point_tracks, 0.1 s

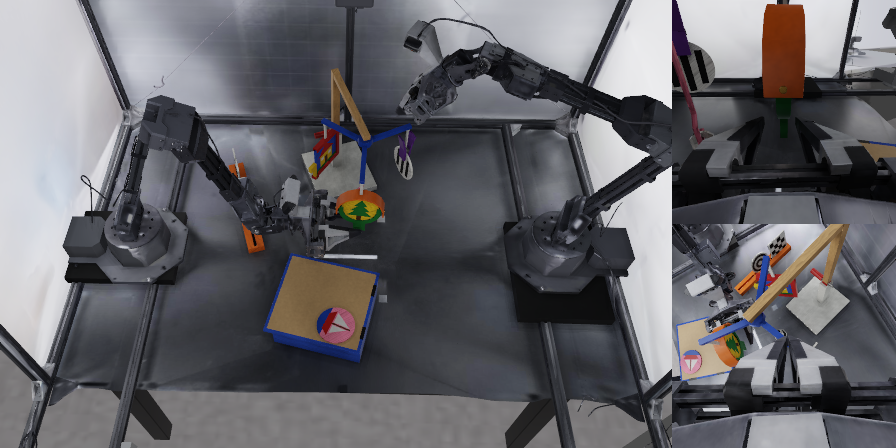R 128 -227 1200, -62 29 73, 42 -66 62, 0. L 44 -1 1300, 100 3 -3, -4 81 -58, 36. Camera 1206, 0 -57 -82
0: (446.2, 81.0, 1.112)
1: (398.7, 111.8, 1.193)
2: (402.3, 106.3, 1.206)
10: (300.5, 221.6, 1.304)
11: (356.0, 234.1, 1.284)
12: (356.6, 212.9, 1.317)

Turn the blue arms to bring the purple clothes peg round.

0: (426.4, 69.1, 1.120)
1: (389.1, 102.9, 1.215)
2: (392.7, 96.4, 1.225)
10: (281.0, 220.7, 1.303)
11: (336.0, 234.8, 1.285)
12: (337.5, 213.3, 1.317)
